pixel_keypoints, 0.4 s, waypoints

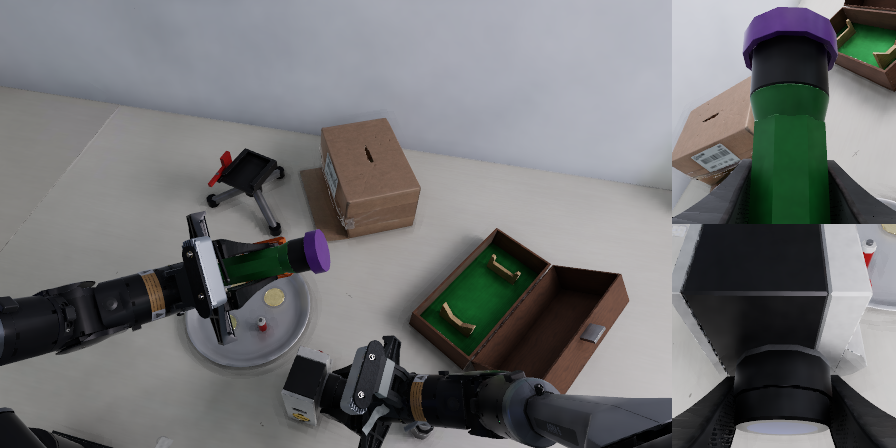R 1 234 619, -75 20 63, 29 -76 59, 46. L -97 52 593, 79 -20 58, 24 97 2, 36. Camera 688, 0 -60 -80

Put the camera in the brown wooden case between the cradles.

R585745440503750469508728426 L338599499429570499426548500
